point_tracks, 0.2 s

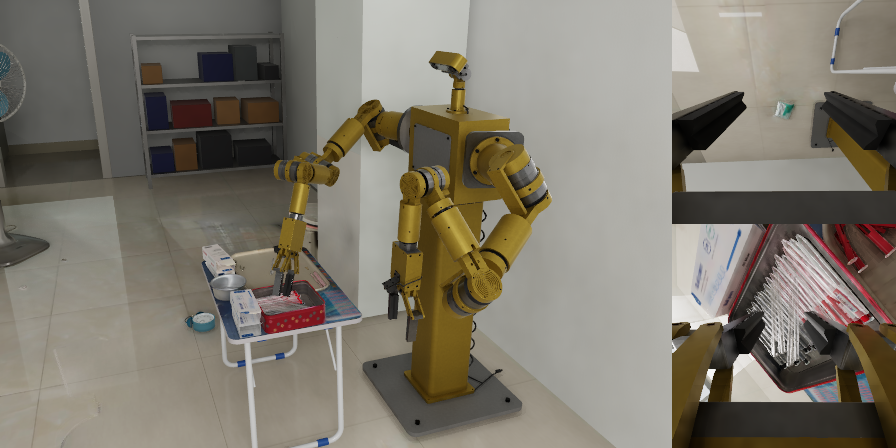R -164 208 1784, -18 98 -8, 37 14 92, 52. L 159 263 1448, -3 93 36, -32 -35 88, 91. Camera 866, 0 -94 -34
0: (289.1, 253.8, 1.793)
1: (276.2, 292.6, 1.751)
2: (287.1, 293.3, 1.817)
10: (404.4, 287.5, 1.405)
11: (391.8, 320.3, 1.496)
12: (410.8, 343.3, 1.399)

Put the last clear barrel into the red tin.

0: (287.4, 242.4, 1.806)
1: (274.2, 281.0, 1.769)
2: (287.1, 281.6, 1.834)
